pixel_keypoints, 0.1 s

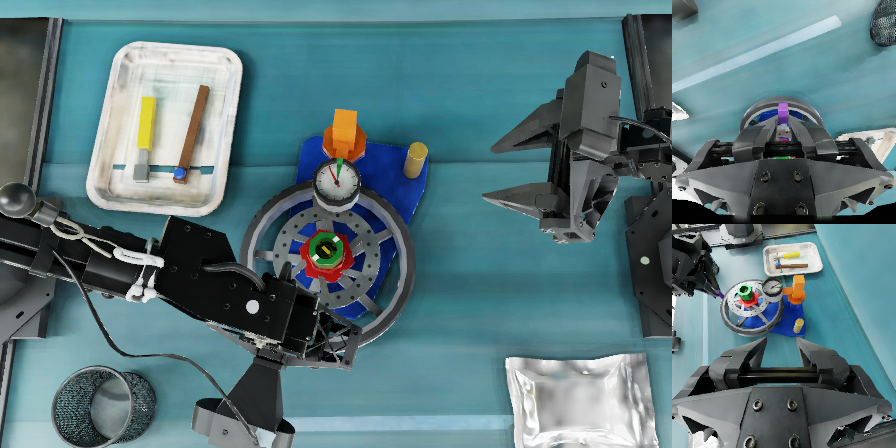R 174 -56 635, -72 3 69, 22 -94 27, 51. L -47 126 671, 1 27 96, -96 -27 9, 15. Camera 775, -1 -28 -96

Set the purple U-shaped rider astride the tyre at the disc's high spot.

R776404500655471499665375501 L452647495456663495472670496
